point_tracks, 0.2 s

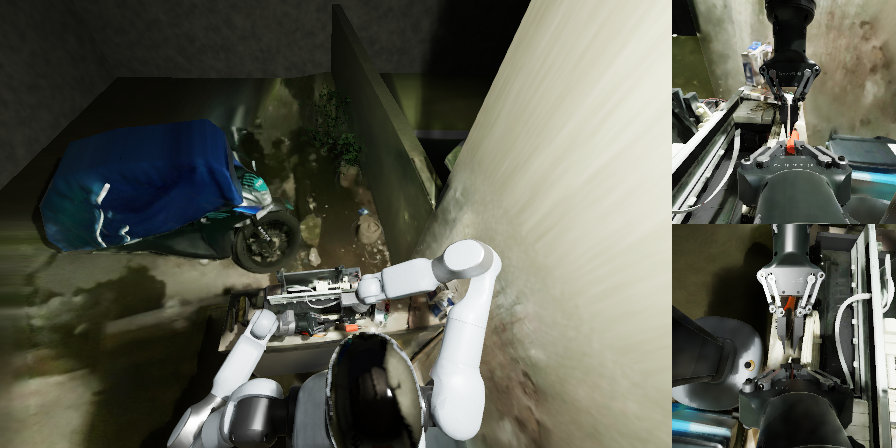R 16 410 1127, -36 63 69, -20 -78 60, 4. L -10 412 1120, 86 15 48, 21 77 -61, 14. Camera 1226, 3 -62 -79
0: (351.4, 310.5, 1.045)
1: (340.4, 325.0, 1.120)
2: (339.2, 319.2, 1.135)
10: (307.1, 324.1, 1.062)
11: (334.4, 327.3, 1.110)
12: (332.7, 319.2, 1.130)

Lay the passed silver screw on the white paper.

0: (351.4, 310.5, 1.044)
1: (340.5, 324.6, 1.121)
2: (339.4, 319.8, 1.133)
10: (307.5, 324.1, 1.065)
11: (334.6, 327.3, 1.113)
12: (332.9, 319.0, 1.134)
